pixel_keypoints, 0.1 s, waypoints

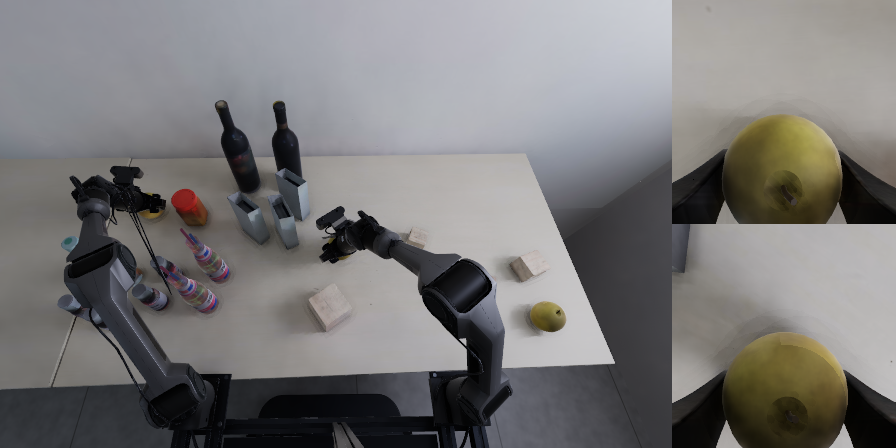R 13 65 906, -21 22 95, 81 -50 30, 71. L -565 -58 955, -1 8 100, 100 5 1, 71. Camera 861, 2 -48 -88

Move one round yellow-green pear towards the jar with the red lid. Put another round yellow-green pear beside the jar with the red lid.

R515523499492545501516522498 L287461500328470500300468500
